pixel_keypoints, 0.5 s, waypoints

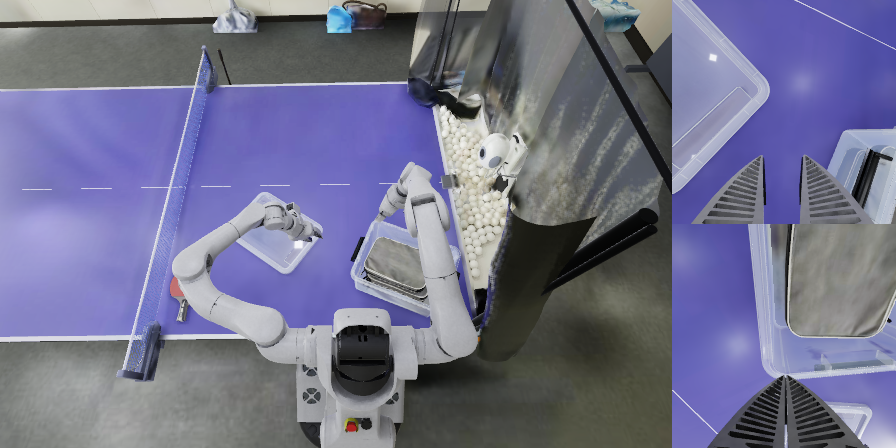R 176 -18 1479, -29 43 86, -42 75 -51, 0. L -87 58 1483, 37 26 89, 91 -31 -29, 41. Camera 1517, -2 -47 -88

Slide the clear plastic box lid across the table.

R550474503540492502538496502 L458505514474513518463518513
